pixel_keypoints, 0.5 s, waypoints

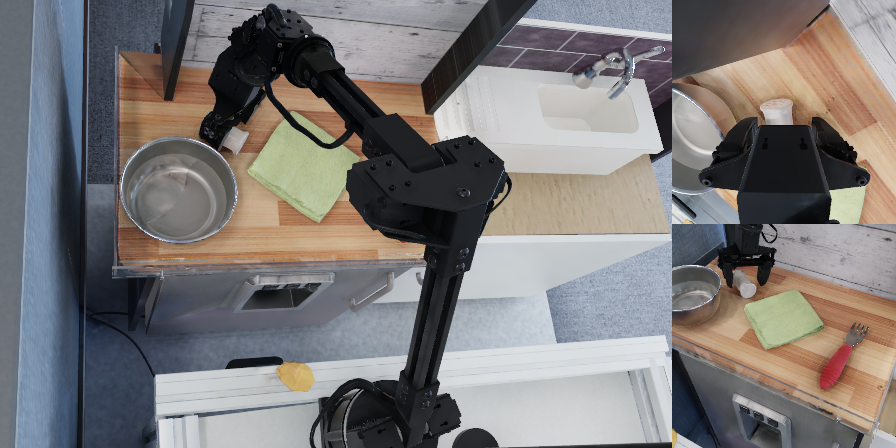R -123 -114 749, -41 46 79, 46 -64 62, 51. Camera 700, 30 -32 -90

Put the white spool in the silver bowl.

R425258509388366531397352488
